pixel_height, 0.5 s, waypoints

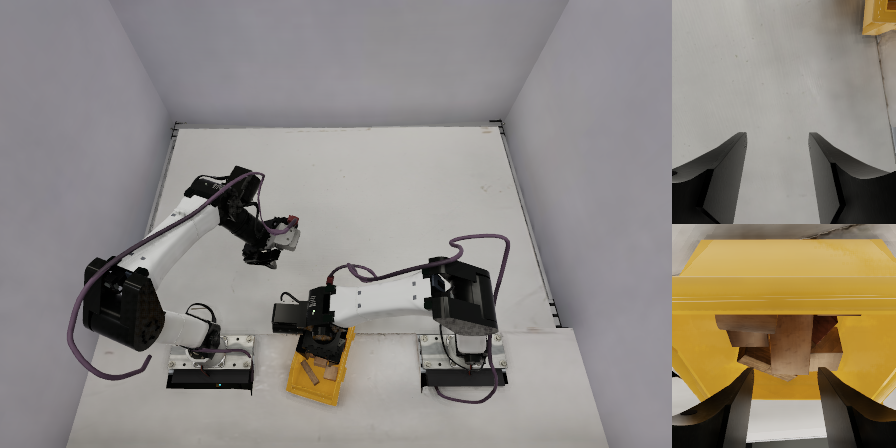R -47 900 143, -2 100 -2, 96 1 -26, 50. L -149 812 364, 62 77 -17, -24 -2 -97, 50. Camera 964, -1 88 48, 100 1 0

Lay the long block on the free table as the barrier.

R322358051500501498499 L277255152500500500499
